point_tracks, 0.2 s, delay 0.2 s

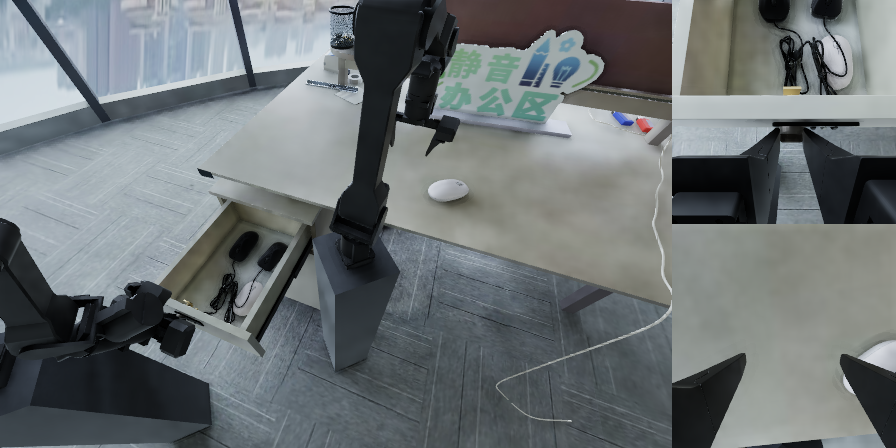R 186 -194 671, 5 59 81, 88 35 -31, 86. L -360 215 599, 17 19 97, 93 28 -22, 16. Camera 471, 0 -63 -78
0: (419.4, 101.4, 0.574)
1: (389.8, 141.8, 0.687)
2: (430.6, 152.8, 0.654)
10: (126.4, 329.8, 0.483)
11: (182.6, 322.6, 0.595)
12: (169.9, 316.8, 0.603)

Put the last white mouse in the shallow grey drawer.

0: (450.7, 111.6, 0.547)
1: (421.5, 147.6, 0.671)
2: (453.4, 170.6, 0.613)
10: (126.4, 329.8, 0.483)
11: (179.7, 321.3, 0.597)
12: (172.6, 318.0, 0.602)
